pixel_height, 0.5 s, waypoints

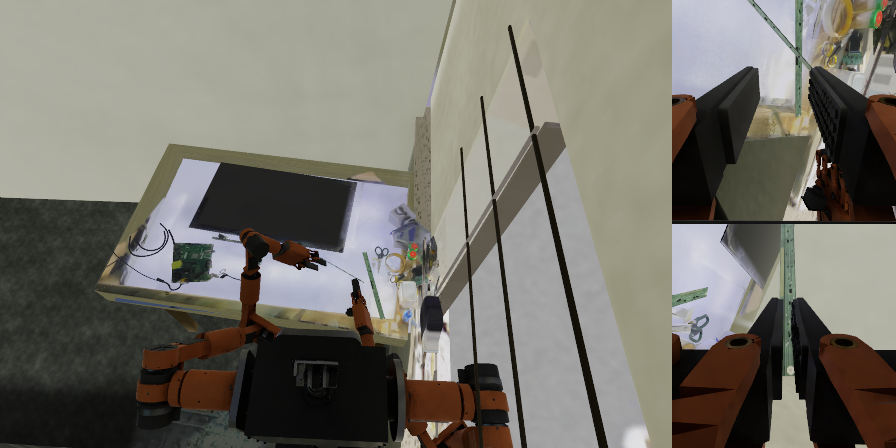R 72 1232 550, -13 19 97, -39 -91 13, 5. L -59 1190 605, 62 78 11, 77 -63 12, 31. Camera 1408, 0 84 55, 100 0 0

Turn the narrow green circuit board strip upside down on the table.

R356284177500500500495 L333263196452464517501
